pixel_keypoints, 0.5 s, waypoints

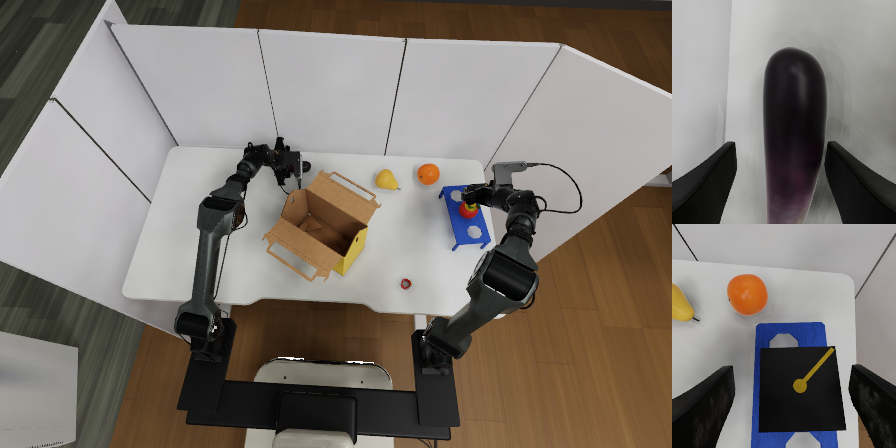R 423 -99 1020, -6 -26 96, 100 -6 4, 79. L -166 -216 1260, 31 -4 95, 2 100 3, 60. Camera 1067, 1 -46 -89

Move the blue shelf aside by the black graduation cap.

R664462507626453507662451507 L440406505456433504455395505
